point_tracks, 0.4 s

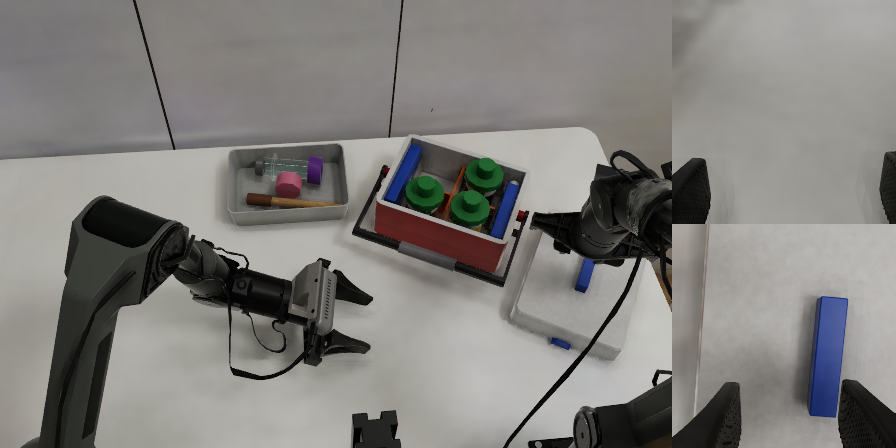R 353 37 967, 12 30 95, 94 27 -21, 40. L 38 144 987, 90 30 30, -7 80 -59, 71. Camera 919, 0 -59 -81
0: (603.2, 224.8, 0.853)
1: (560.9, 243.8, 0.973)
2: (603.6, 255.5, 0.961)
10: (286.2, 300.3, 0.952)
11: (360.6, 350.8, 0.960)
12: (363.7, 295.5, 1.014)

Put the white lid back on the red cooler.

0: (614.3, 231.7, 0.846)
1: (572.7, 246.5, 0.968)
2: (615.5, 260.5, 0.953)
10: (286.2, 300.3, 0.952)
11: (360.6, 351.2, 0.960)
12: (363.7, 295.1, 1.015)
